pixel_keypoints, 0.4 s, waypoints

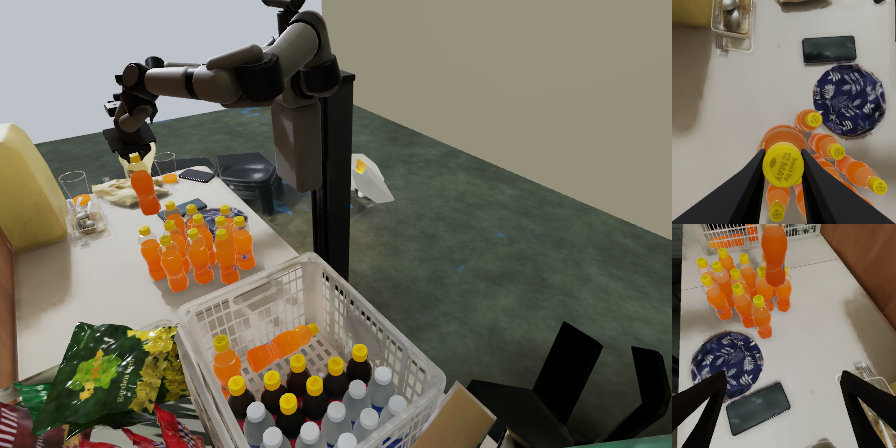R -647 -331 1227, 27 90 -33, -94 19 -27, 89. L -529 -173 996, -31 48 82, 78 -36 51, 27. Base. Camera 772, 0 -83 -56

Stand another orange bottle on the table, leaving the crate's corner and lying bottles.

R297304500 L312431576319466561311469576
